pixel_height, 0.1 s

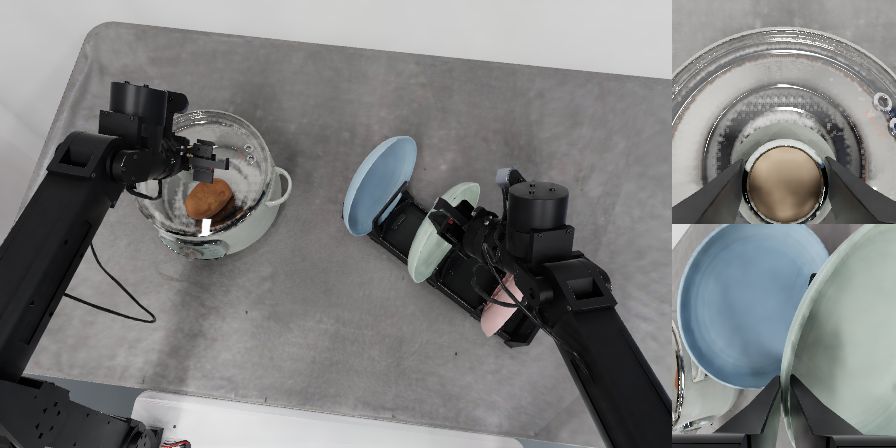R 154 628 218, -47 70 54, 68 68 -28, 5. L -228 634 325, 10 87 48, 98 0 -19, 46. Camera 821, 0 95 32, 100 0 0

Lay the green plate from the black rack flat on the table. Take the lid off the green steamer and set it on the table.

R437218195500500500495 L192156187500500500454
